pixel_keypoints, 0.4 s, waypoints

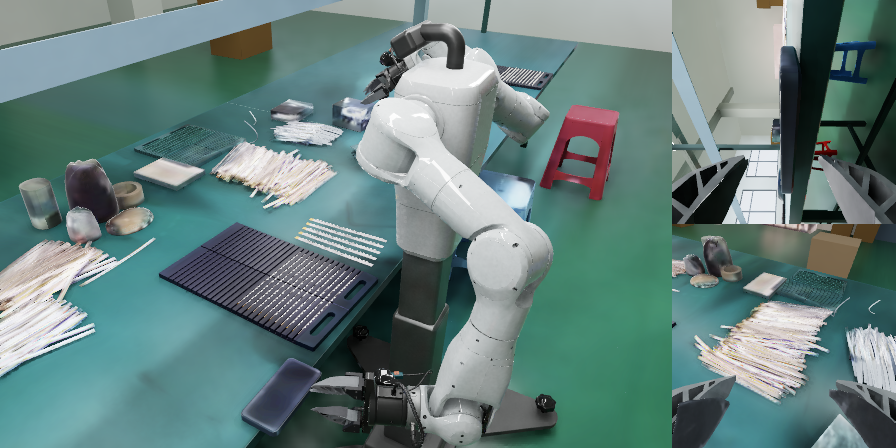R 94 -391 1618, -81 42 40, 11 -57 82, 79. L -32 324 965, -100 -5 7, -1 84 54, 56. Camera 803, 0 -85 -53

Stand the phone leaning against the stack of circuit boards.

L540770501475780499474745504
